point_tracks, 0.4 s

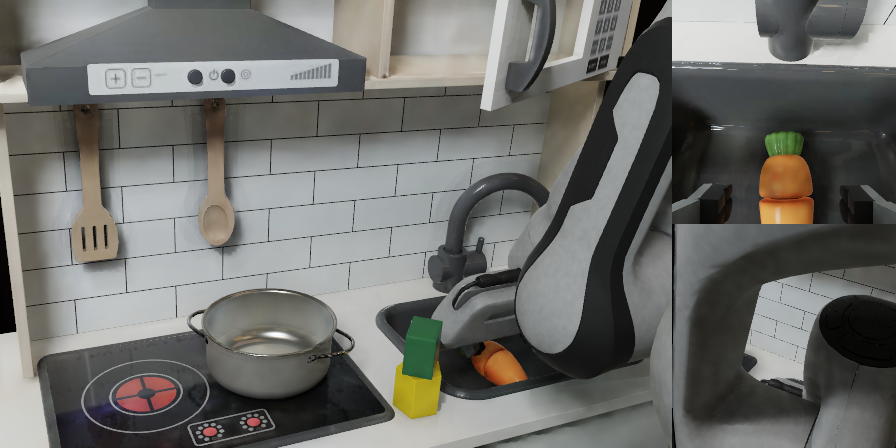R 175 120 801, -25 65 72, 90 -12 42, 61. Camera 460, 6 -92 -38
0: (555.4, 268.7, 0.715)
1: (471.4, 345.6, 0.784)
2: (533.6, 331.6, 0.818)

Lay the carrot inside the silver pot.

0: (544.8, 294.1, 0.738)
1: (461.7, 367.2, 0.804)
2: (521.3, 350.5, 0.842)
